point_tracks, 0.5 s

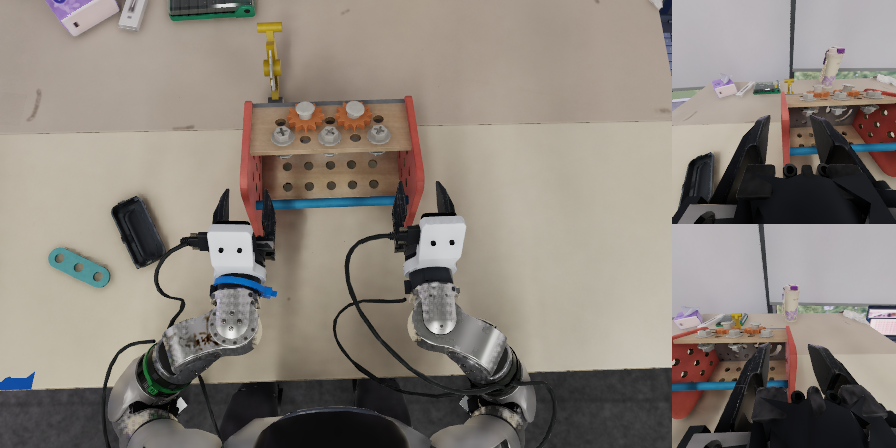R 105 -44 685, -5 -92 38, 100 -4 4, 43. L -114 -34 697, 1 -91 41, 100 1 1, 45. Camera 847, 1 -26 -97
0: (431.4, 281.4, 0.640)
1: (395.3, 189.8, 0.684)
2: (445.0, 187.9, 0.686)
10: (239.0, 288.1, 0.647)
11: (272.0, 198.0, 0.697)
12: (220.9, 197.2, 0.696)

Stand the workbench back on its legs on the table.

0: (432.7, 283.1, 0.653)
1: (397.9, 193.8, 0.700)
2: (447.3, 192.4, 0.701)
10: (242.4, 291.8, 0.652)
11: (270.9, 200.1, 0.700)
12: (219.2, 201.8, 0.698)
